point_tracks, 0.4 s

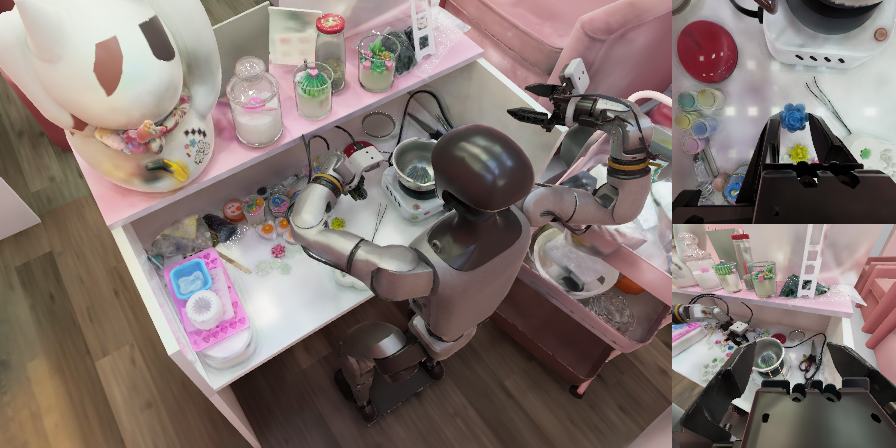R 367 -244 956, -78 -30 55, 59 -65 48, 82. L 57 -77 1156, 36 28 89, 55 71 -44, 29. Camera 1005, 1 -54 -84
0: (587.1, 110.6, 0.890)
1: (511.6, 114.5, 0.931)
2: (532.3, 87.0, 0.980)
10: (342.2, 173.1, 1.049)
11: (365.8, 198.8, 1.145)
12: (353.9, 184.6, 1.167)

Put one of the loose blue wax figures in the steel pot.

10: (363.7, 143.2, 0.965)
11: (385.5, 167.9, 1.066)
12: (380.7, 161.6, 1.075)
